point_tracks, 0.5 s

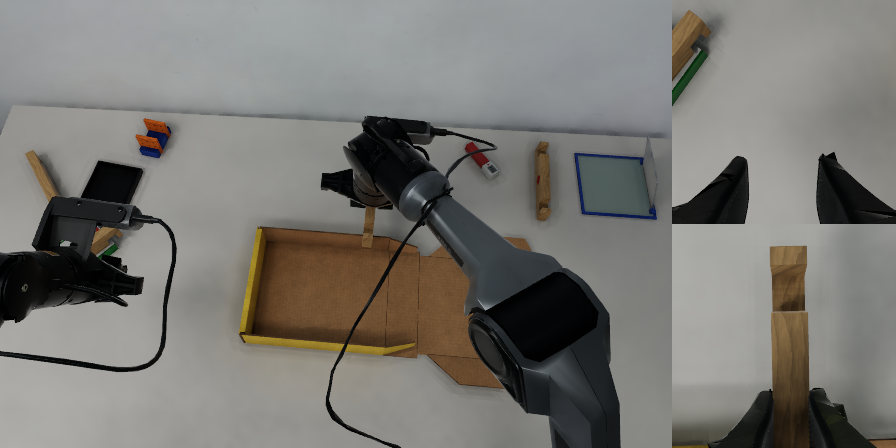R 53 -39 848, 2 19 98, 99 10 -4, 14. L -287 62 711, 6 5 100, 99 14 -7, 30. Camera 821, 0 -46 -89
0: (375.2, 176.0, 0.730)
1: (360.5, 197.0, 0.849)
2: (383.0, 199.2, 0.847)
10: (53.1, 278.0, 0.591)
11: (125.7, 276.3, 0.709)
12: (87.5, 270.5, 0.712)

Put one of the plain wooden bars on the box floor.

0: (329.6, 203.4, 0.704)
1: (326.9, 219.8, 0.823)
2: (340.6, 221.1, 0.822)
10: (53.2, 277.9, 0.591)
11: (125.9, 276.2, 0.709)
12: (87.4, 270.4, 0.712)
